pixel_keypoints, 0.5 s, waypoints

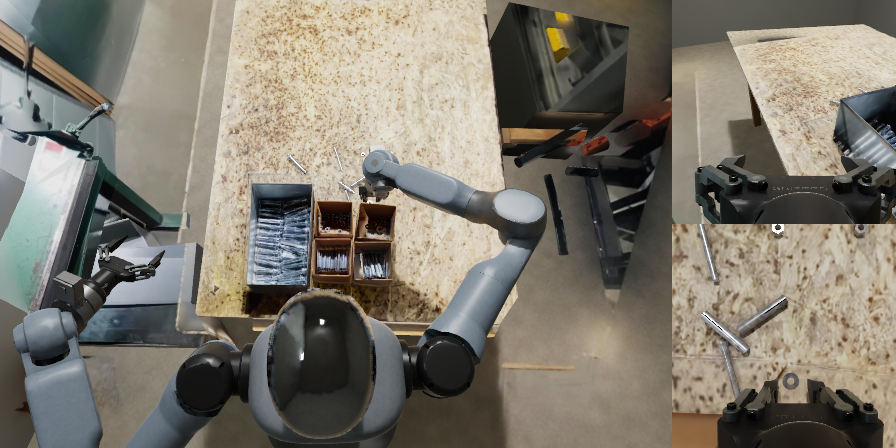R 114 -76 1319, -1 23 97, 100 -2 1, 31. L -475 48 1009, 29 -56 78, 93 35 -10, 103. Camera 1248, 1 -32 -95

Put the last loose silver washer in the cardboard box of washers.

R537451509525469508543468508
